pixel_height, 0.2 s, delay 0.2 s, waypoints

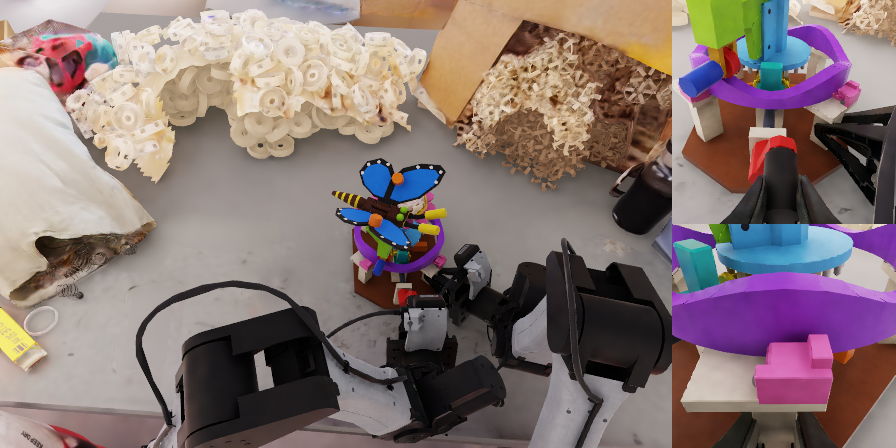R 181 718 451, -70 23 67, 69 0 72, 16. L 127 669 349, 1 26 97, 100 -7 0, 16. Camera 752, 0 78 62, 100 0 0

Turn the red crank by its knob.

R431282022492499502495 L438312087504502485493
